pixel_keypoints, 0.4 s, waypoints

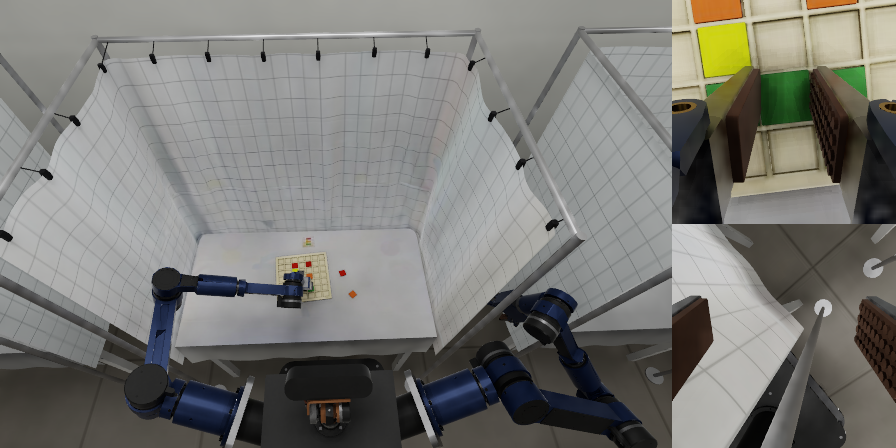R 480 263 1067, -2 29 96, 77 62 -17, 63. L -133 254 1400, 0 27 96, 100 0 0, 23. Camera 1337, 0 -55 -83

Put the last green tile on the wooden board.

R674623500643613501667642499 L464590502472595502464595502
